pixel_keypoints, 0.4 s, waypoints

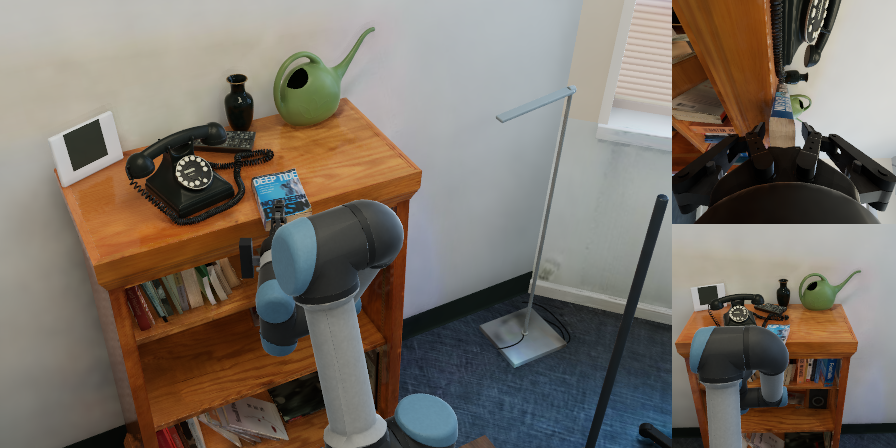R -124 -16 1866, -2 -61 79, 0 -79 -61, 59. Camera 1450, 0 -79 -61

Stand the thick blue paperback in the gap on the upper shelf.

R443534504444490495444476512
